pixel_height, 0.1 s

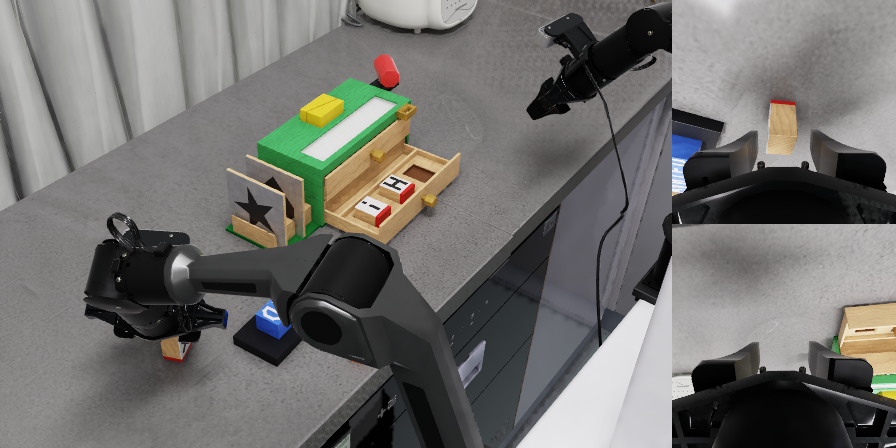R 325 679 1130, -45 79 43, -70 -1 -72, 47. L -205 760 730, 5 86 50, -99 -1 11, 51. Camera 806, 0 63 78, 100 0 0

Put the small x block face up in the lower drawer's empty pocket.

R546104127500500500501 L174330040499501499501
